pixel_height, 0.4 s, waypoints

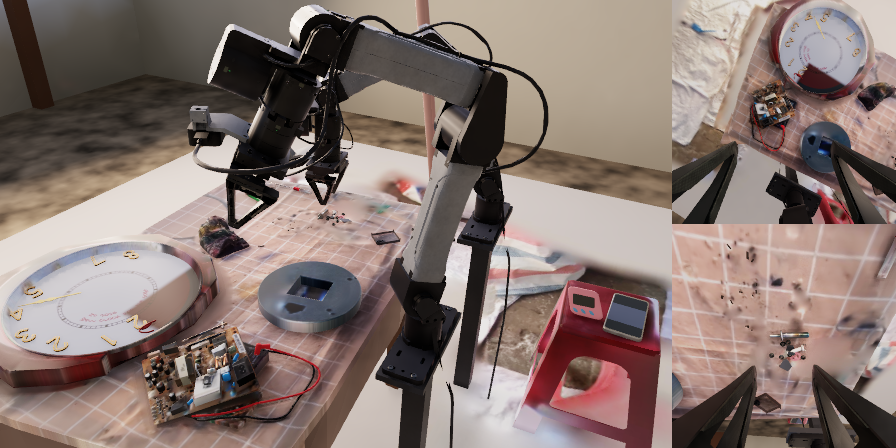R -24 575 1146, -2 100 0, 33 0 94, 59. L -132 348 676, -46 89 0, -2 -2 100, 98. Camera 644, 0 50 87, 100 1 0

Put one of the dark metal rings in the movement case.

R332201058501436497457 L241200296
